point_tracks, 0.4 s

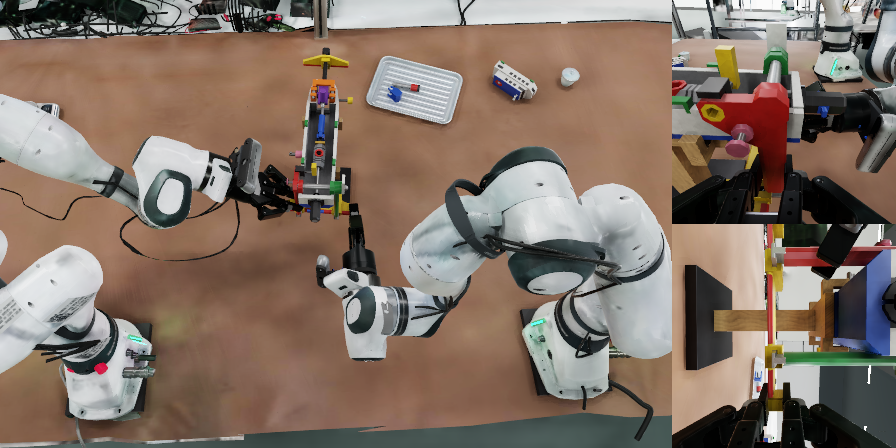R 43 -31 1216, -8 -88 47, -1 -47 -88, 16. L -87 -49 1171, 87 27 42, -5 88 -47, 24. Camera 1221, 0 -43 -90
0: (358.9, 257.0, 1.160)
1: (353.8, 214.5, 1.232)
2: (354.1, 207.0, 1.200)
10: (248.2, 186.4, 1.121)
11: (296.8, 210.8, 1.160)
12: (298.4, 194.0, 1.181)

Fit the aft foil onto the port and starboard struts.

0: (358.8, 260.4, 1.158)
1: (353.8, 215.8, 1.222)
2: (353.9, 211.8, 1.205)
10: (248.3, 186.4, 1.120)
11: (297.3, 206.2, 1.166)
12: (298.0, 198.6, 1.176)
